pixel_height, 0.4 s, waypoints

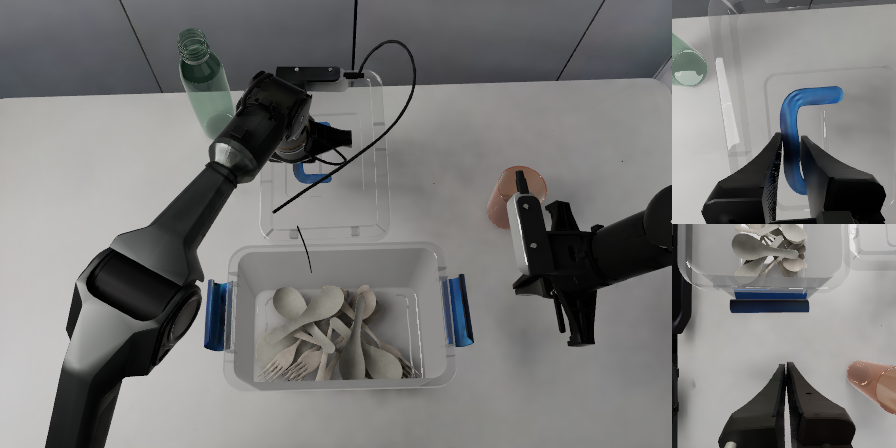R 233 669 208, -38 92 3, -1 -3 100, 0. L -57 741 444, 4 95 30, 100 -5 2, 15. Camera 834, 0 92 40, 100 0 0

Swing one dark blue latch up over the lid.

R526288165500500500500 L286119213519510494485
